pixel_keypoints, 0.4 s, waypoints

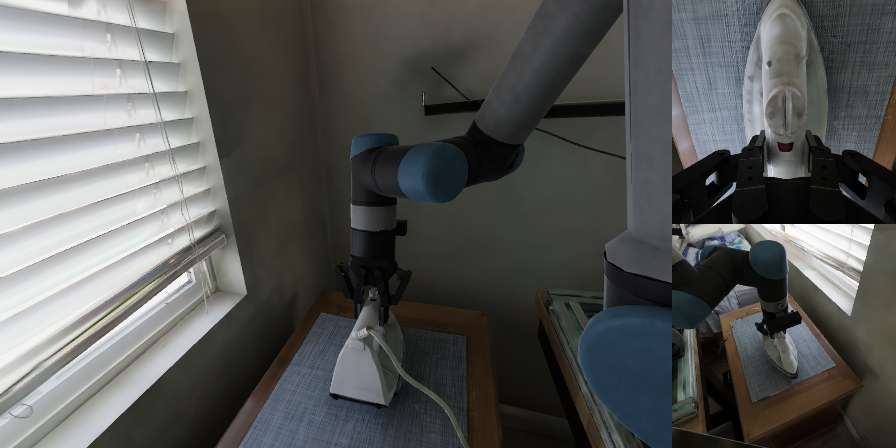R 63 157 574, 0 98 19, 94 6 -35, 30. Camera 500, -8 -92 -37

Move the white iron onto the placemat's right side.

R537547513530642503541645522
